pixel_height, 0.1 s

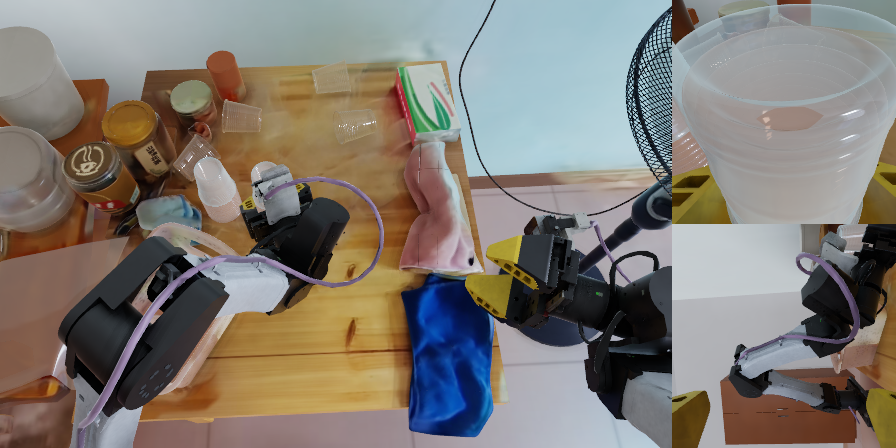R 177 572 209, -95 -2 32, -3 100 -4, 87. L -111 750 407, -38 35 86, 92 0 40, 61. Camera 795, 0 90 43, 100 0 0

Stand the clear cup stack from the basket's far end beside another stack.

R485270224500500500501 L271197042499500501496
